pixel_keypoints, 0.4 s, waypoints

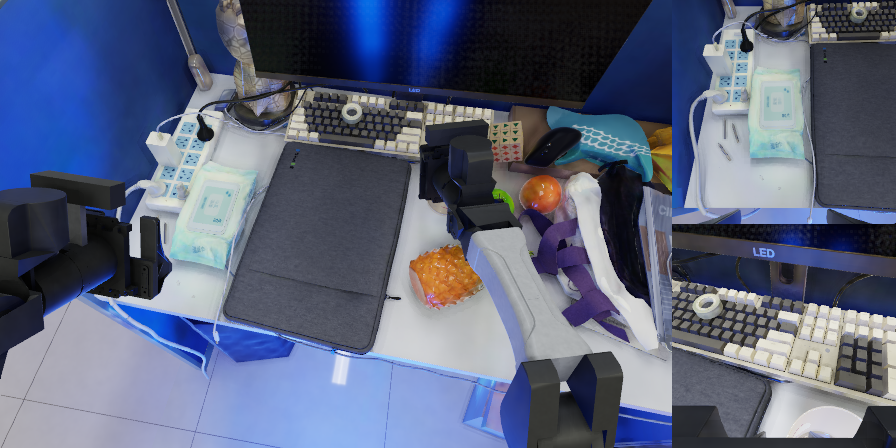R 186 -88 821, -8 -52 85, 99 -11 3, 36. L -269 57 595, 16 -27 95, 98 16 -12, 73. Camera 763, -2 -48 -88

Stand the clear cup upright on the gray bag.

R616477500591432501602430500 L244619500
